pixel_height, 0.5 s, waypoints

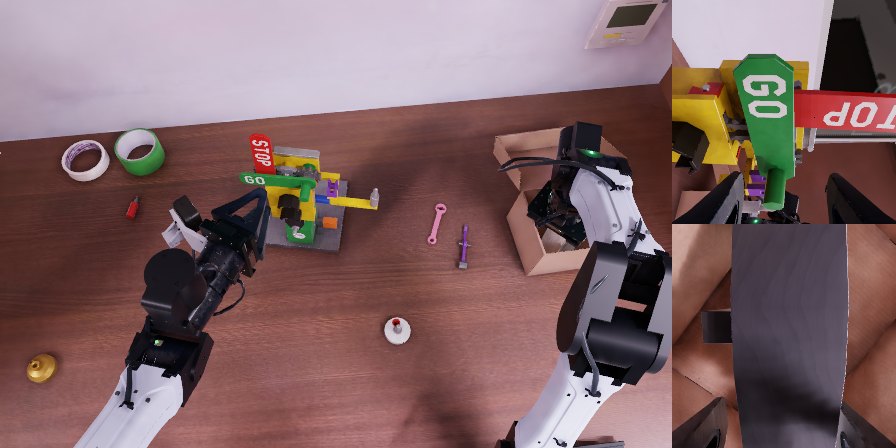R 386 835 431, 25 96 15, 72 -8 -69, 52. L -120 629 365, 45 4 89, 3 -100 2, 40. Camera 919, -2 88 47, 100 2 0

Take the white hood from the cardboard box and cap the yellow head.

R558230078497498501501 L261204290500500500501
